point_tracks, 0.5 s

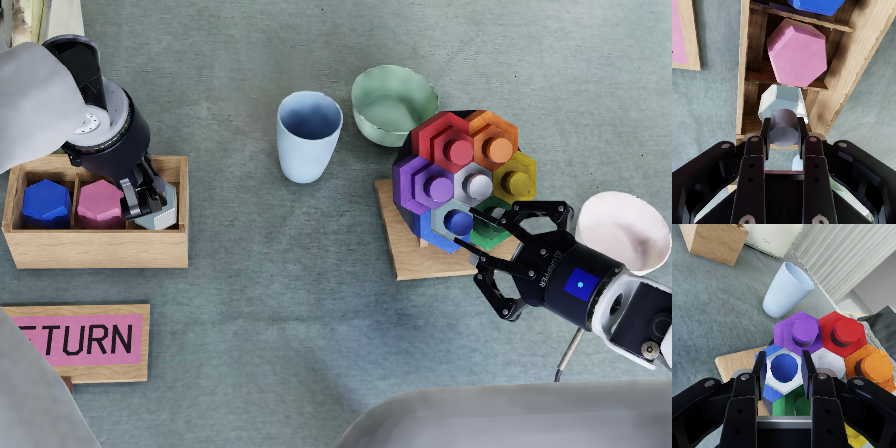R 150 7 905, -70 -41 58, 46 -88 -5, 33. L -199 -38 894, 11 35 93, -27 -89 37, 28. Camera 845, 13 -54 -83
0: (569.0, 279.0, 0.835)
1: (462.1, 251.6, 0.906)
2: (485.1, 208.7, 0.903)
10: (110.8, 139.0, 0.783)
11: (147.2, 170.0, 0.903)
12: (155.6, 208.6, 0.885)

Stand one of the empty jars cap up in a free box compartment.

0: (569.2, 279.0, 0.835)
1: (462.3, 251.4, 0.906)
2: (485.1, 208.8, 0.903)
10: (110.5, 140.3, 0.785)
11: (148.8, 182.2, 0.900)
12: (152.4, 198.3, 0.892)
